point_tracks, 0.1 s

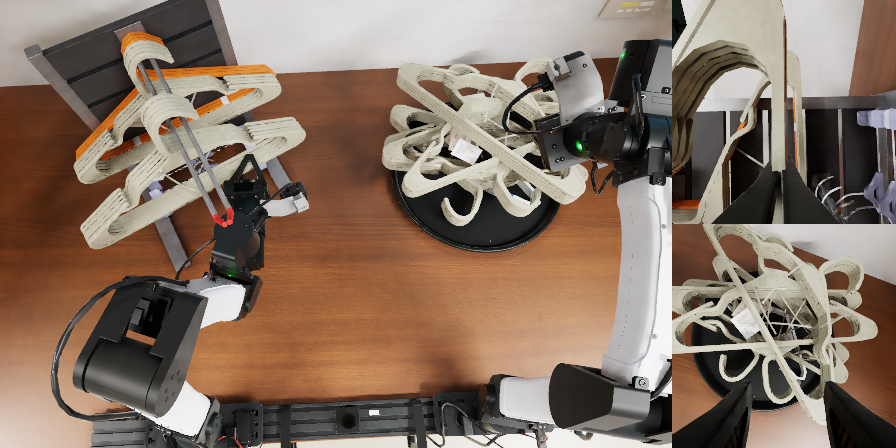R 309 -135 661, -3 -27 96, 94 -34 -7, 46. L -152 -110 819, -5 -92 39, 0 39 92, 4. Camera 900, -1 -36 -93
0: (600.6, 137.4, 0.546)
1: (529.9, 137.5, 0.664)
2: (574.7, 121.2, 0.659)
10: (248.3, 224.1, 0.773)
11: (251.1, 165.1, 0.830)
12: (248.8, 158.3, 0.808)

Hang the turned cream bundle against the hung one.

0: (602.4, 141.0, 0.552)
1: (530.4, 144.3, 0.669)
2: (571.7, 120.8, 0.664)
10: (242.9, 209.3, 0.796)
11: (248.2, 152.6, 0.853)
12: (246.3, 146.6, 0.834)
